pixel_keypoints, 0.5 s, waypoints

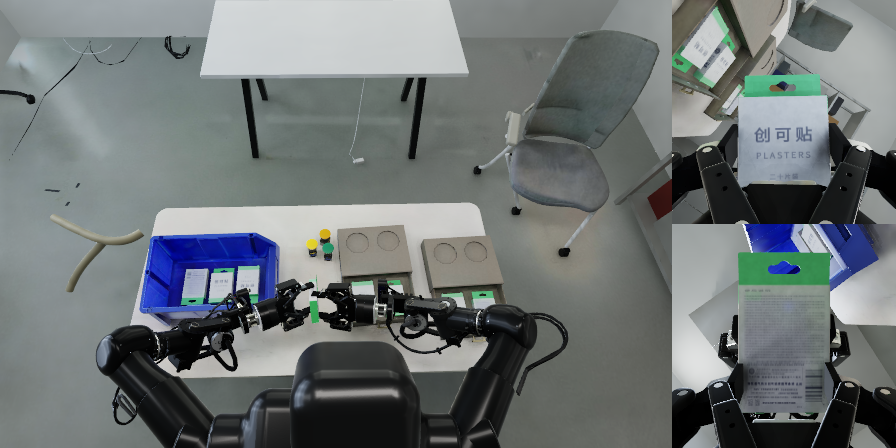R -56 216 1047, -97 -4 22, 7 90 43, 66. L -62 200 1081, 87 -27 41, -6 -89 -45, 76. Camera 1275, 1 -49 -87

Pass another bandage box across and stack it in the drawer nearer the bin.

R536624500491604507495638505 L421627490462583494462630501
